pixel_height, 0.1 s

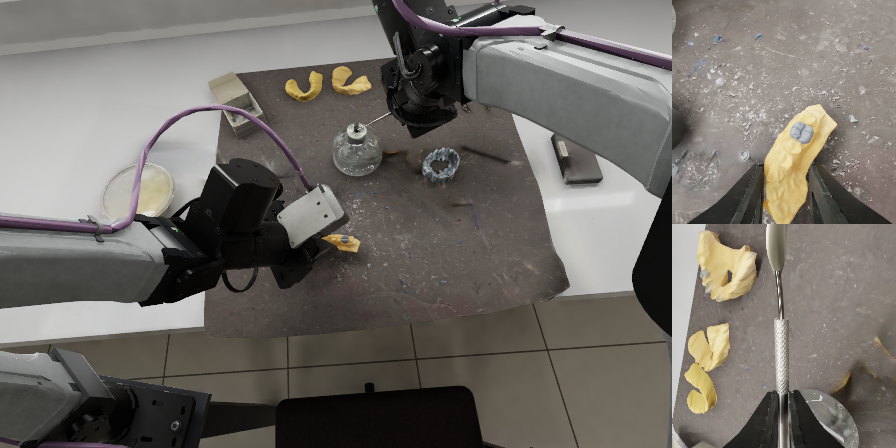R 77 466 415, -4 84 54, 42 50 -76, 5. L -52 529 218, 63 72 29, 45 -3 -89, 23. Camera 566, -6 90 42, 100 7 0

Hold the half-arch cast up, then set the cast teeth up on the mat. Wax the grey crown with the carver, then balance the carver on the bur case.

R407093116505502501495 L332227064508501491477
